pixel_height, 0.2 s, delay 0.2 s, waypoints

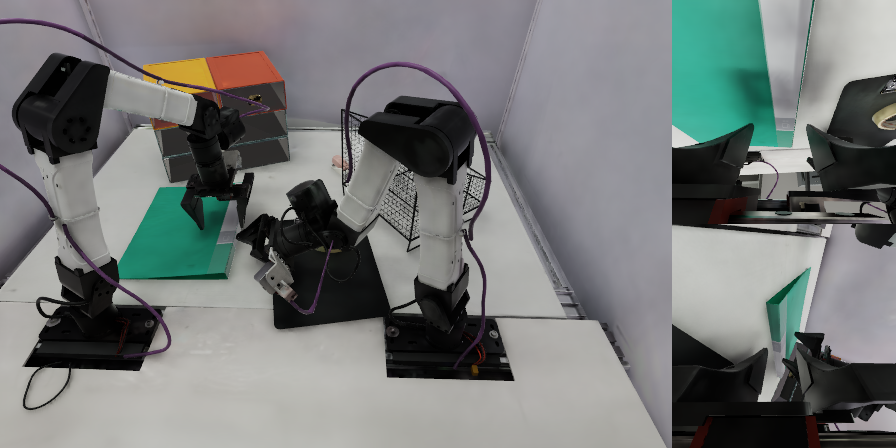R -181 588 616, -90 44 -1, -44 -90 -1, 47. L -253 592 700, 6 100 2, 100 -6 1, 83. Camera 637, 0 65 76, 100 0 0

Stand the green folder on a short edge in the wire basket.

R249247048501501500499 L219229021497499509505
